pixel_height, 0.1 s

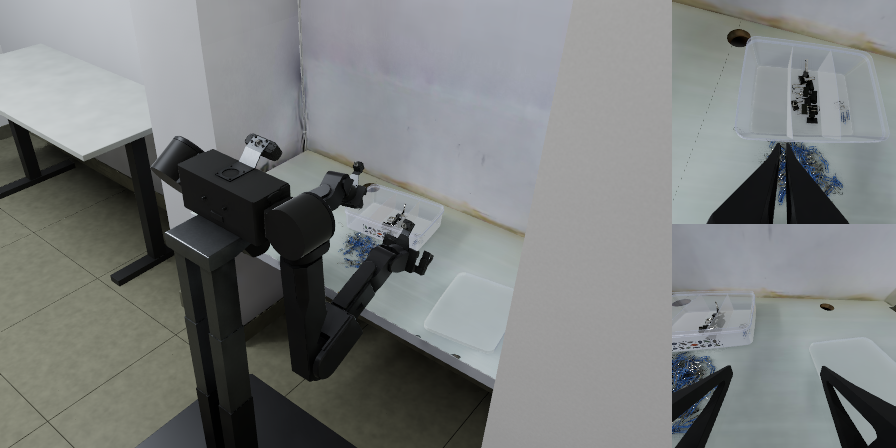R 228 1094 1461, 61 36 71, 76 -1 -65, 99. L 75 1090 1701, 43 77 47, 83 -13 -54, 6. Camera 1214, 0 56 83, 100 0 0

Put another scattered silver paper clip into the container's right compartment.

R416251120500500500499 L372207121494508498499
